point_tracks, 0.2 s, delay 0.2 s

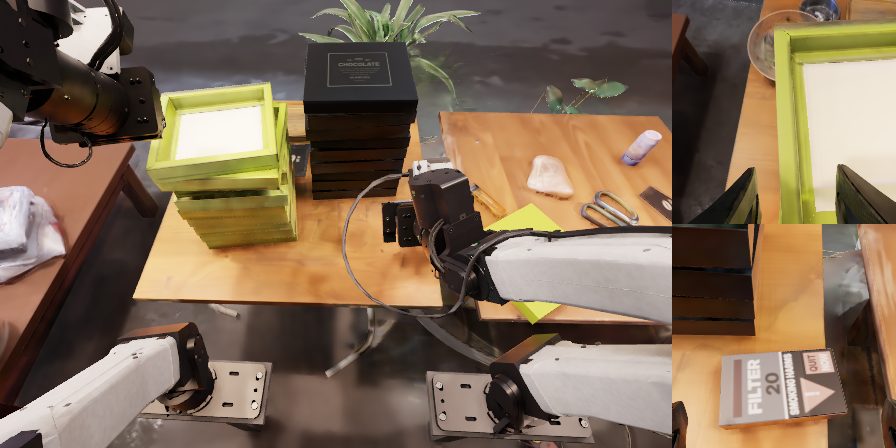R 147 -27 613, 1 -34 94, 100 -9 -4, 97. L -240 -127 430, -9 -11 99, 99 -13 7, 39. Camera 559, -1 -58 -82
0: (437.6, 233.6, 0.500)
1: (386.2, 211.5, 0.615)
2: (453.1, 205.7, 0.610)
10: (78.9, 97.1, 0.311)
11: (165.8, 118.8, 0.432)
12: (116.8, 124.0, 0.428)

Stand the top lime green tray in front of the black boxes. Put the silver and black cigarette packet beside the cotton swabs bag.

0: (440.2, 236.0, 0.521)
1: (385.4, 215.5, 0.633)
2: (449.6, 208.3, 0.636)
10: (93.5, 112.3, 0.333)
11: (171.6, 128.9, 0.454)
12: (125.5, 134.1, 0.449)
